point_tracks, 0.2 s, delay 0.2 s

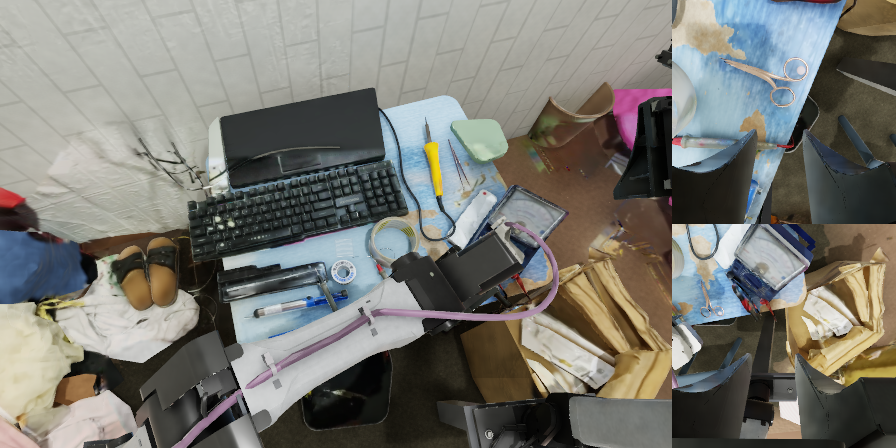R 363 -45 443, -3 1 100, 100 -8 3, 35. L 179 126 625, 44 9 90, 58 73 -36, 38. Camera 697, 0 -40 -92
0: (752.9, 171.4, 0.323)
1: (614.8, 188.2, 0.442)
2: (659.3, 184.7, 0.444)
10: (426.0, 305.4, 0.517)
11: (453.0, 311.8, 0.615)
12: (429.9, 284.7, 0.635)

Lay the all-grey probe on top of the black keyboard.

0: (752.9, 171.4, 0.323)
1: (614.4, 188.2, 0.442)
2: (659.6, 184.7, 0.444)
10: (403.2, 305.7, 0.483)
11: (433.8, 302.3, 0.585)
12: (402.5, 284.3, 0.605)
